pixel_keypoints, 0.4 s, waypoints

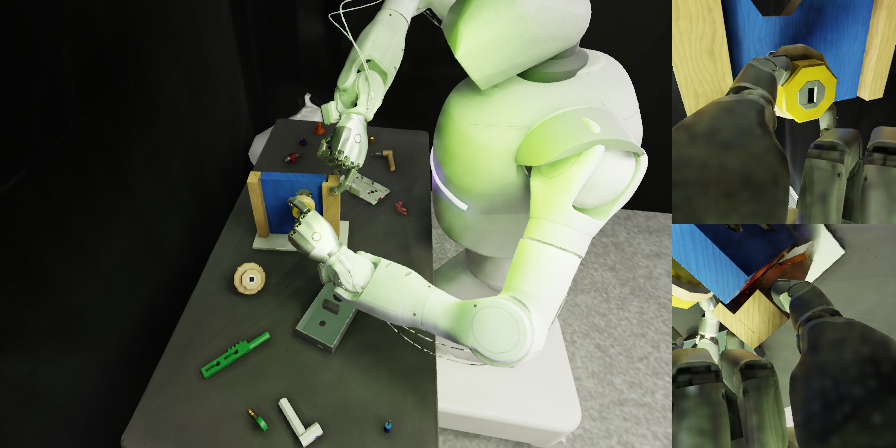R -8 -108 963, -51 61 60, 10 -65 75, 40, tips -53 -66 200, -52 -117 200, -29 -73 101, -9 -76 96, 11 -84 87. L -85 -25 951, -42 -30 85, -71 -48 -52, 42, tips -48 71 197, -48 124 197, -23 80 98, -2 81 92, 15 86 84. Camera 826, 0 -70 -72

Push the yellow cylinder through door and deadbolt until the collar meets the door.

R523381500496438516497432485t500500500i500500500 L485505503463480515469486492t500500500i500500500m500500500
